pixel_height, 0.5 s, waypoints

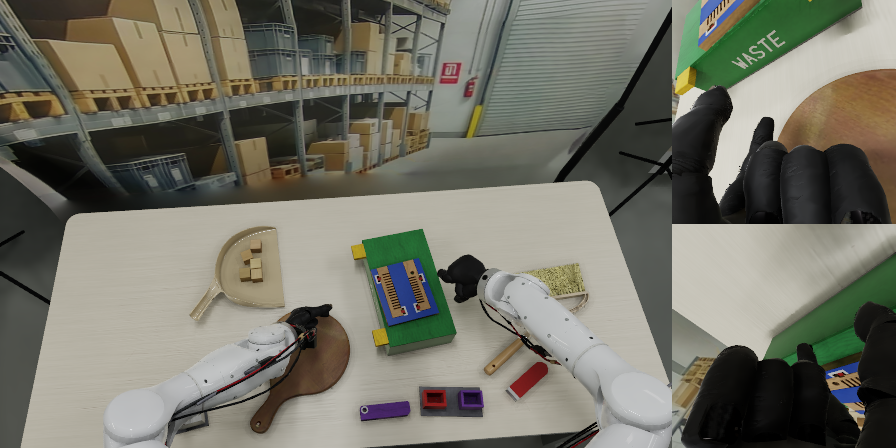R 287 1260 522, -29 95 -10, 35 1 -94, 50, tips 1 -106 208, 8 -168 202, -3 -123 128, 10 -123 116, 29 -121 107. L -38 1278 456, 77 11 63, -21 97 9, 37, tips -9 121 222, -7 165 205, -14 122 126, 0 125 114, 14 123 106. Camera 1369, -1 87 49, 100 1 0

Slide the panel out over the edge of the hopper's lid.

R446281116497503506502t500500500i500501500 L340314090495500487503t500500500i501499500
